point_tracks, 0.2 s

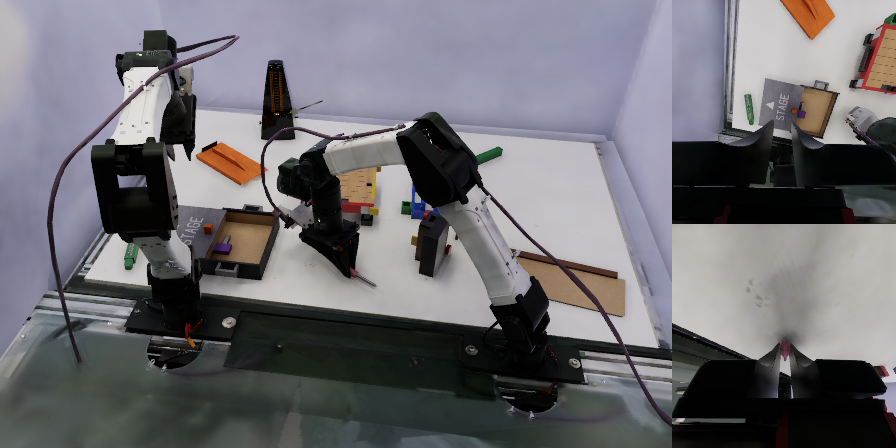R 21 89 1232, 7 80 59, 59 -51 63, 13. L -300 -141 1177, -4 27 96, 100 -3 5, 27. Camera 863, 0 -77 -63
0: (342.6, 220.0, 1.161)
1: (341.6, 272.6, 1.221)
2: (351.1, 263.5, 1.242)
10: (165.9, 124.5, 1.062)
11: (192.7, 150.8, 1.178)
12: (168.1, 151.5, 1.176)

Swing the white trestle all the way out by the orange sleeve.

0: (343.3, 210.6, 1.147)
1: (343.6, 262.2, 1.213)
2: (349.5, 256.7, 1.225)
10: (165.8, 124.7, 1.062)
11: (192.6, 150.9, 1.178)
12: (168.1, 151.6, 1.176)
